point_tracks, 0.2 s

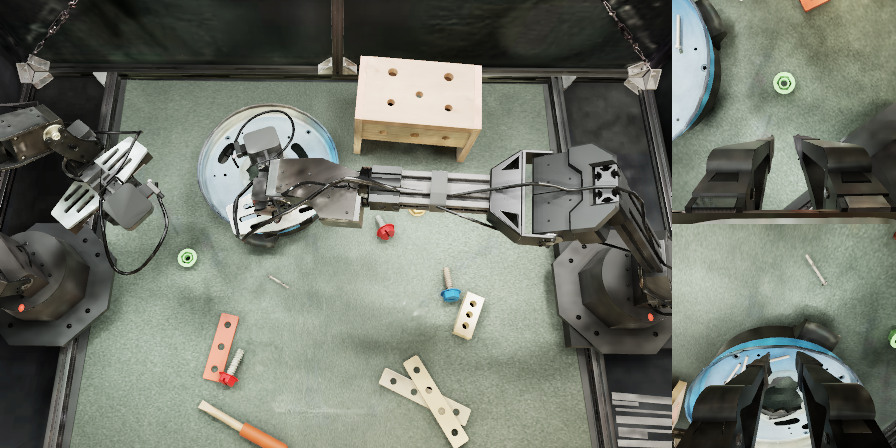R -82 -1 833, -8 20 98, -94 32 -14, 20. L -309 -16 819, 21 47 86, -63 74 -25, 15. Camera 887, 0 -32 -95
0: (283.0, 206.0, 0.715)
1: (296.4, 219.6, 0.835)
2: (272.5, 227.8, 0.830)
10: (91.2, 170.5, 0.716)
11: (129.8, 222.0, 0.814)
12: (146.2, 205.3, 0.823)

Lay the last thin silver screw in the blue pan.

0: (278.6, 229.0, 0.711)
1: (288.8, 235.3, 0.832)
2: (266.2, 248.2, 0.824)
10: (91.3, 170.5, 0.716)
11: (129.7, 222.1, 0.814)
12: (146.5, 205.1, 0.823)
